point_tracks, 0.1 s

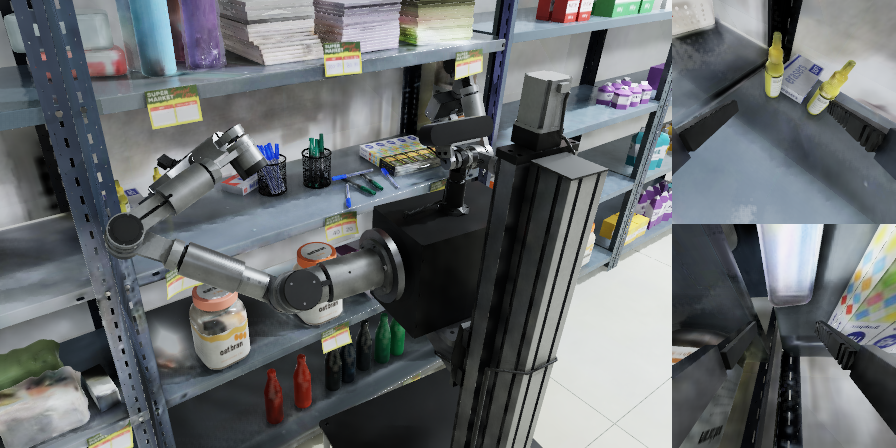R 347 -315 1758, -18 54 82, -87 30 -39, 60. L -424 -78 1215, -70 33 63, 37 -58 72, 92. Base. Camera 638, 0 -87 -49
0: (450.1, 106.7, 1.660)
1: (446.6, 129.5, 1.774)
2: (428.0, 134.9, 1.743)
10: (183.1, 171.3, 1.139)
11: (171.2, 178.8, 1.255)
12: (141.6, 204.3, 1.175)
base: (0.000, 0.000, 0.000)

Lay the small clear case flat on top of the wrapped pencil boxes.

0: (450.1, 109.0, 1.662)
1: (446.9, 132.3, 1.775)
2: (428.7, 137.6, 1.744)
10: (183.1, 171.2, 1.139)
11: (171.3, 178.7, 1.256)
12: (141.7, 204.2, 1.175)
